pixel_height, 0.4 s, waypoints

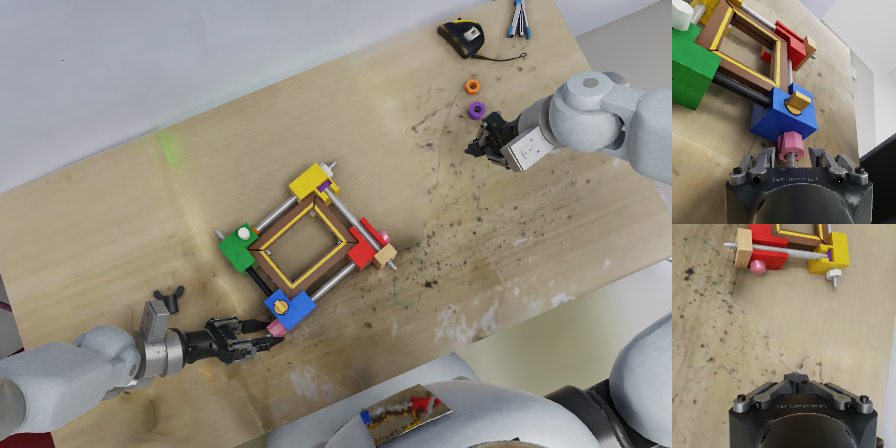R 224 1100 373, -36 92 15, -55 -34 76, 0. L -111 1215 75, 82 54 18, 53 -59 -61, 42. Camera 1239, 0 98 22, 100 0 0

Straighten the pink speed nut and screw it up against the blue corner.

R467151139 L273331024497497493498
